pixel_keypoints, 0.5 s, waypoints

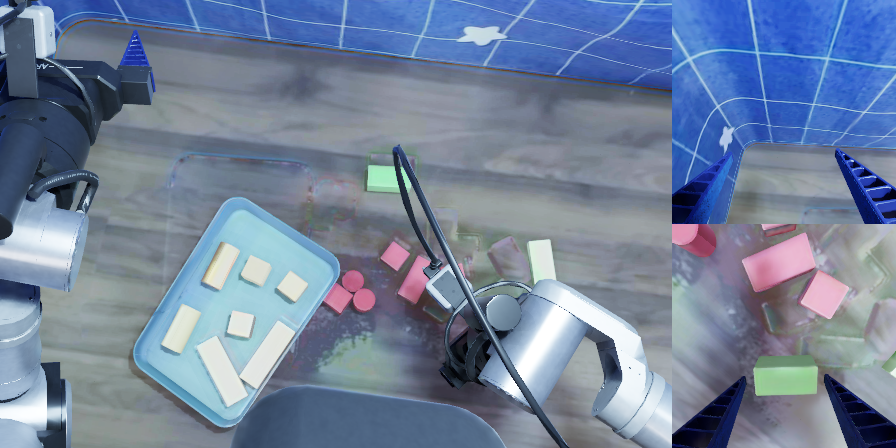R 182 149 1095, -11 7 99, 75 -65 13, 80. L -260 -194 861, 4 -76 64, 100 5 0, 103. Camera 1135, 0 -20 -98

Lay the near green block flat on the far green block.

R662676513617692514653642510
